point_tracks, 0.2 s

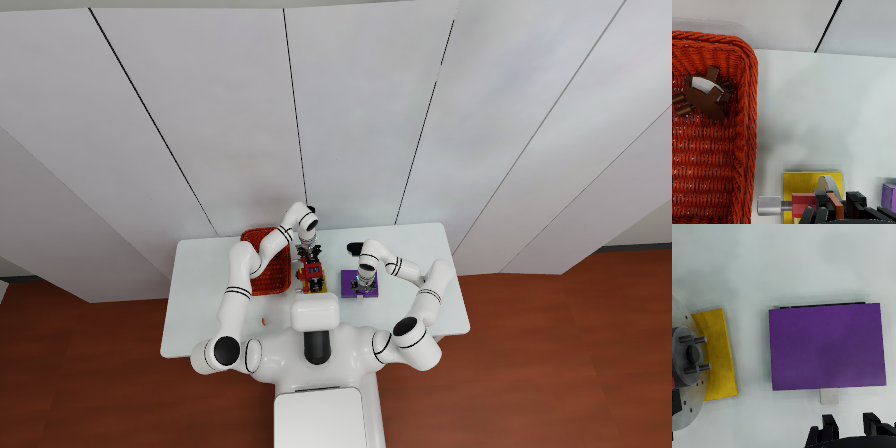R 98 249 1342, 0 47 88, 100 -1 1, 29. L -99 120 1372, -1 43 90, 99 -12 7, 20. Camera 1420, 0 -50 -87
0: (364.7, 279.8, 1.236)
1: (355.8, 290.4, 1.342)
2: (368.8, 290.2, 1.342)
10: (308.4, 243.5, 1.263)
11: (315.3, 254.7, 1.373)
12: (305.0, 256.0, 1.371)

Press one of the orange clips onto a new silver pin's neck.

0: (364.6, 279.7, 1.236)
1: (355.5, 290.4, 1.342)
2: (368.8, 290.1, 1.342)
10: (308.4, 243.0, 1.258)
11: (315.4, 254.2, 1.368)
12: (304.8, 255.5, 1.365)
